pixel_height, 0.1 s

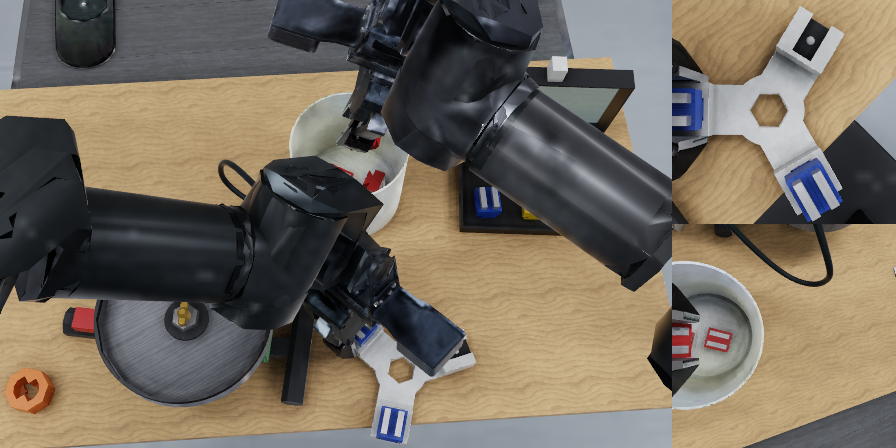R 21 727 417, -31 95 7, 19 -1 98, 27. L 27 863 233, 13 99 -12, -67 0 -74, 40. Camera 895, 0 92 39, 100 0 0

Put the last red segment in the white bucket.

R352143138498500500473 L360330032500500500461
